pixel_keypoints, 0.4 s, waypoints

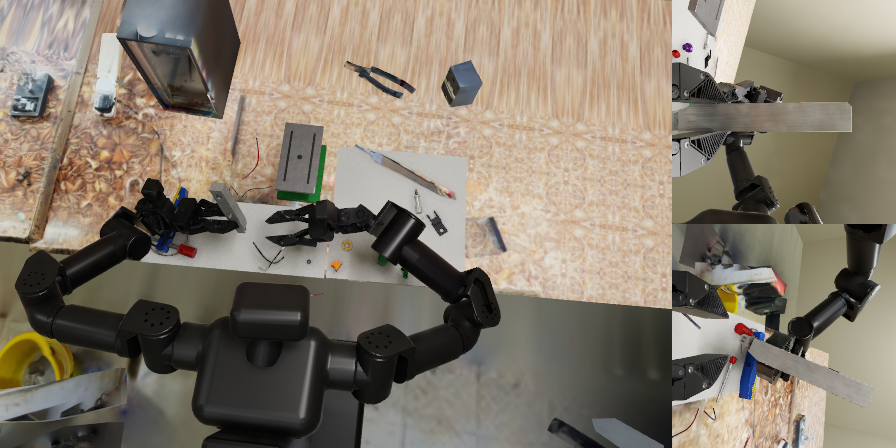R -164 15 1324, -95 11 30, -3 -97 25, 37. L -253 -12 1309, 95 6 -29, -21 82 -53, 26. Camera 1445, 0 -28 -96

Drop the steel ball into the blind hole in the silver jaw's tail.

R481502489450540518445505514 L358489500399498505401488495
